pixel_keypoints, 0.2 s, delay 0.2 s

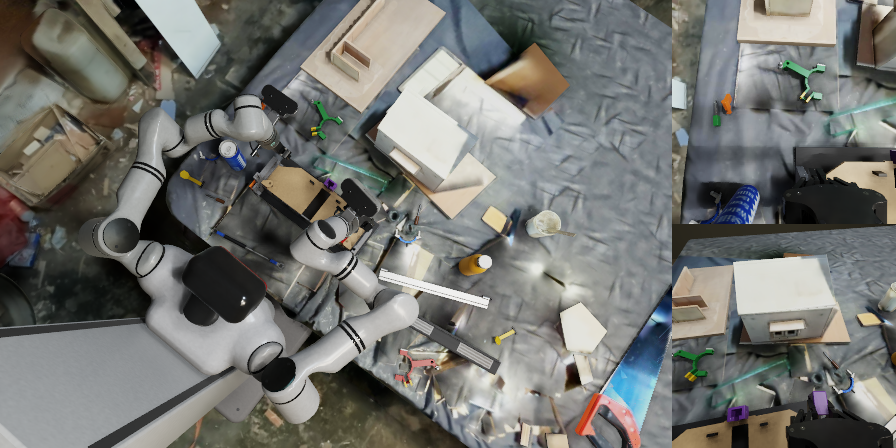R 77 -29 1159, 37 -19 91, 69 71 -13, 18. L -156 -203 1246, 8 7 99, 80 59 -11, 6. Camera 1321, 0 -17 -98

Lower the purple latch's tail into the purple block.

R499480513512464512517471514 L435375500449396500440387500
